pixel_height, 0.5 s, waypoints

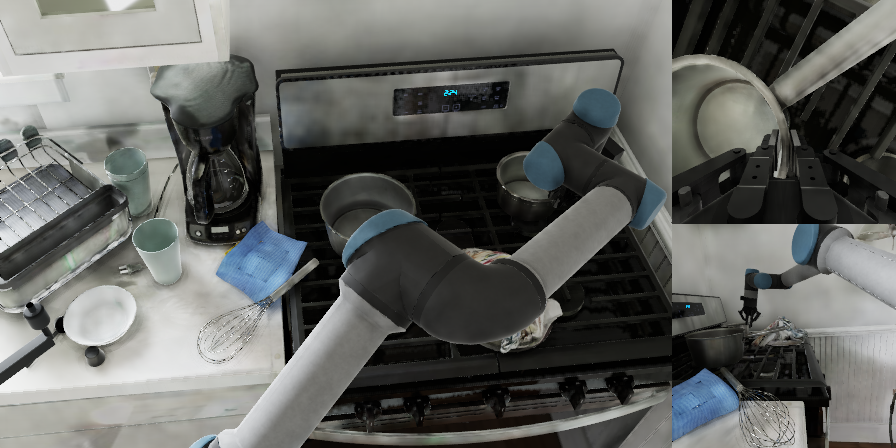R 464 993 934, 5 98 18, 54 12 -83, 10. Camera 1103, 0 76 66, 100 0 0

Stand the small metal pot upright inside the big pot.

R544183174511497507490
